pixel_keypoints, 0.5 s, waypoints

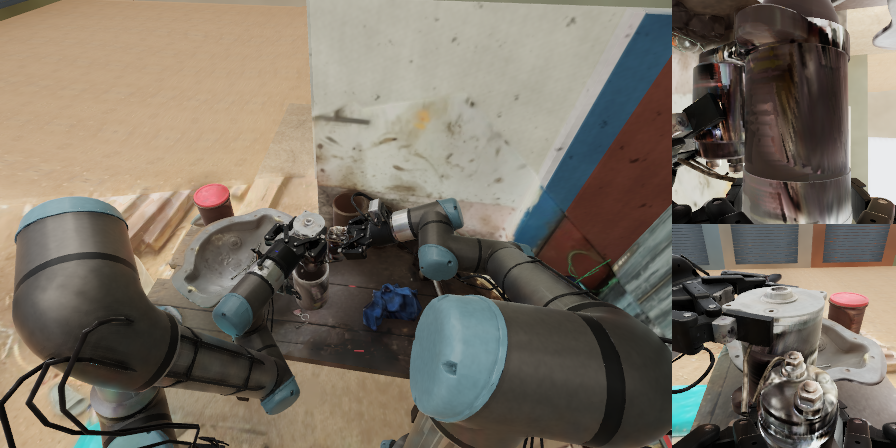R -1 50 893, -86 24 46, 18 -70 70, 57. L -65 2 851, 44 -59 68, -90 -31 32, 80. Camera 925, 1 -70 -71

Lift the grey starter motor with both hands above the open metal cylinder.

R538514498496536514498522483 L446547497462495490483505505
